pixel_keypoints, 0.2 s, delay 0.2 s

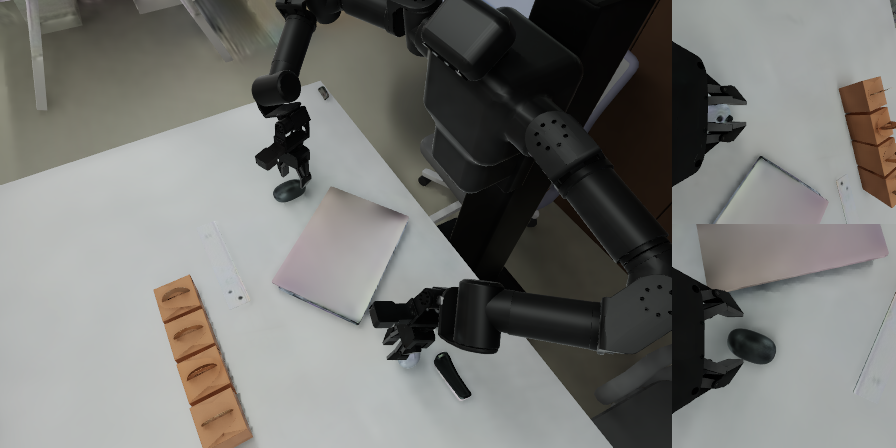R -124 -134 1378, -3 66 75, -79 -48 39, 67. L 126 279 1034, -40 63 67, -19 -77 61, 28. Camera 1100, 0 -59 -81

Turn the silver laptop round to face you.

R463391484477433502460434480 L564585574545624561545636575
